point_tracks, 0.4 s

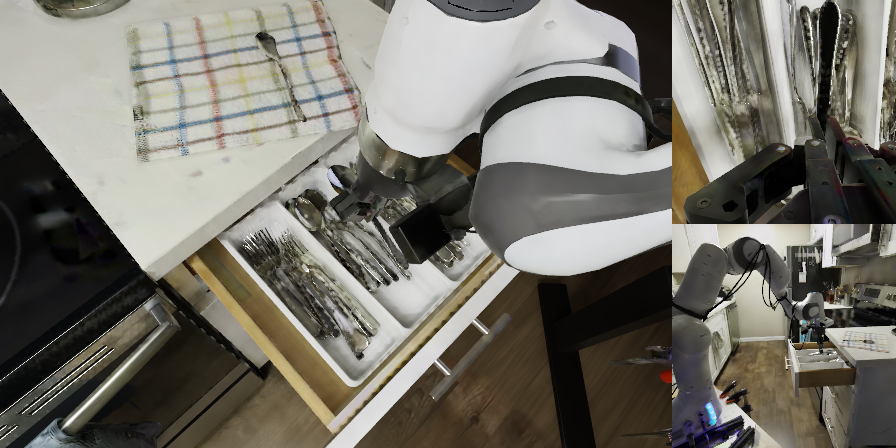R 45 -18 554, -10 36 93, -83 48 -28, 8. Camera 429, 0 -45 -89
0: (391.8, 165.1, 0.443)
1: (379.4, 205.3, 0.558)
2: (362.1, 215.4, 0.550)

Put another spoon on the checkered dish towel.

0: (414.5, 159.6, 0.432)
1: (397.1, 202.4, 0.546)
2: (384.6, 210.1, 0.541)
